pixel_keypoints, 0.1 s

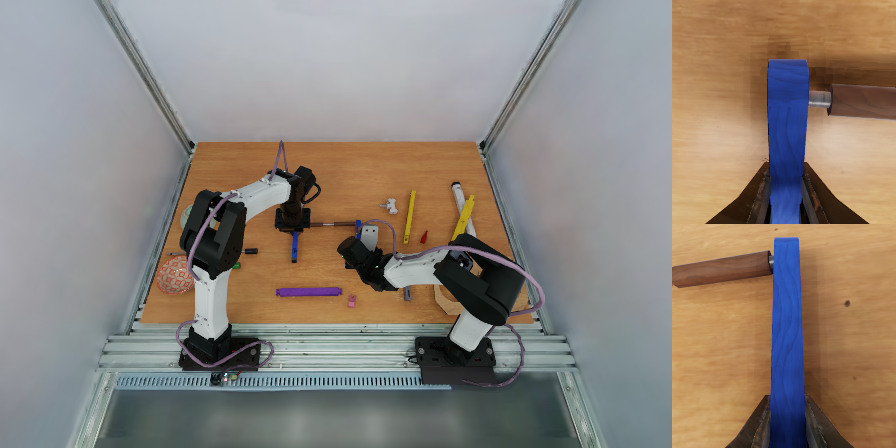R 71 77 921, -9 -25 96, 99 8 11, 14. L -128 26 943, -3 52 86, 100 0 3, 14. Camera 858, 0 -51 -86

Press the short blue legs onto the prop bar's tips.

R530559500519537501525538499 L459481500466512500460512501
